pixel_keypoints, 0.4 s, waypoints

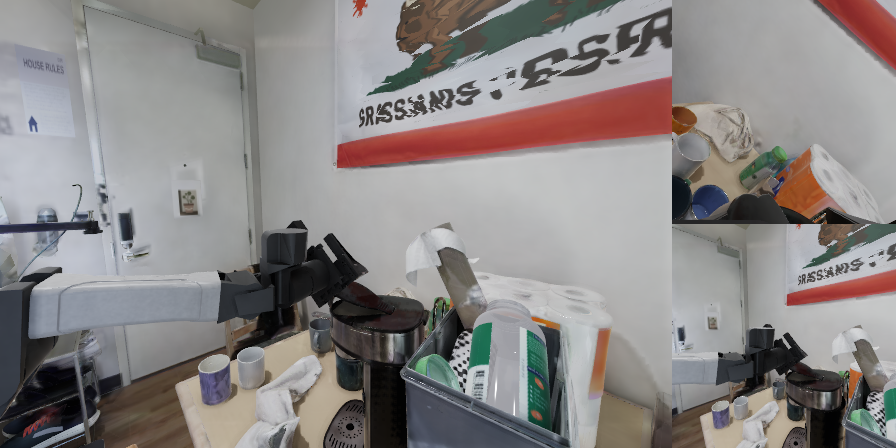R 35 122 574, 50 -9 86, 65 -63 -44, 73. Camera 562, -1 -99 -13

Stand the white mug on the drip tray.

R472618516492618505515574526
